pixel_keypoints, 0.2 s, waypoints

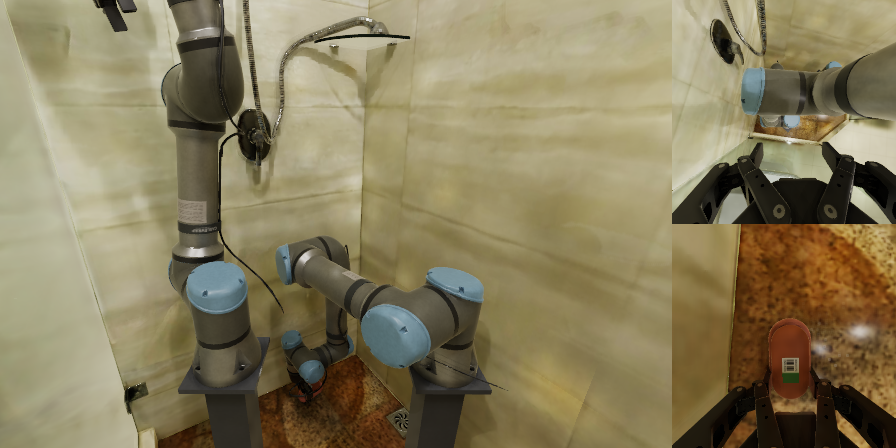R -127 689 1245, 13 89 44, 58 29 -76, 53. L -353 -338 518, 28 88 40, 66 13 -74, 87. Camera 1112, 1 -94 -35

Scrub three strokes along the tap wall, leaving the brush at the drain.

R468723505471748493476756518 L249105500297181496287218503
